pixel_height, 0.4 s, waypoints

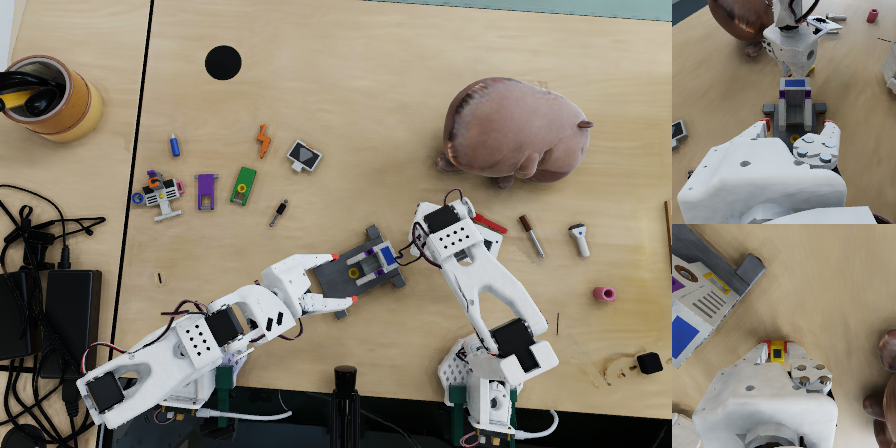R 127 655 67, 7 100 -1, 33 -1 94, 13. L 1 579 10, 71 58 40, 46 5 -89, 48. Camera 669, 0 99 12, 100 0 0

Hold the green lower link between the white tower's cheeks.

R427242035498488500487 L332264086487485490491
